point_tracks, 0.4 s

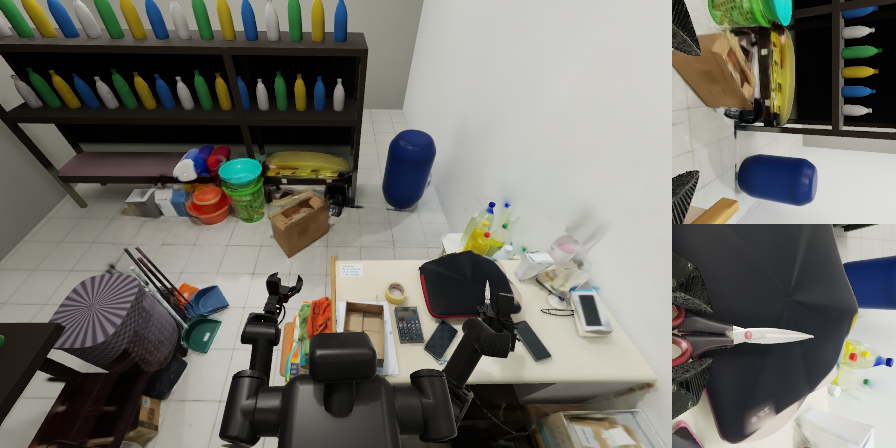R 636 358 1154, 29 -6 96, 95 12 -28, 43. L -216 223 1285, 15 -51 85, 99 11 -10, 95. Camera 1186, 1 -69 -73
0: (495.6, 321.1, 1.039)
1: (479.7, 308.1, 1.163)
2: (496.5, 311.3, 1.145)
10: (281.5, 290.3, 1.183)
11: (301.5, 273.5, 1.279)
12: (277.6, 270.3, 1.291)

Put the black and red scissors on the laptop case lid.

0: (500.4, 293.5, 1.102)
1: (485.9, 287.1, 1.223)
2: (490.7, 287.4, 1.220)
